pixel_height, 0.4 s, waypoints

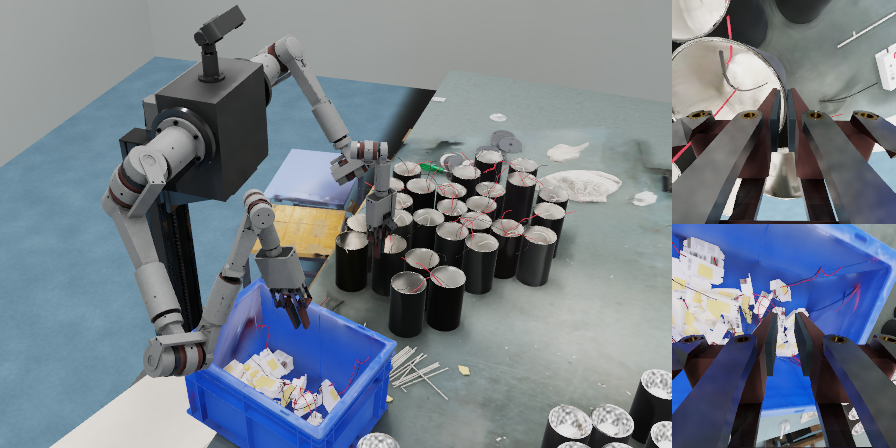R -78 1067 1177, 27 96 -6, 90 -27 -34, 15. L 119 1179 1587, 0 100 0, -73 0 -68, 6. Camera 1347, 0 56 83, 100 0 0

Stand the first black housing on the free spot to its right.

R301321280500500500501 L352270163499500500494
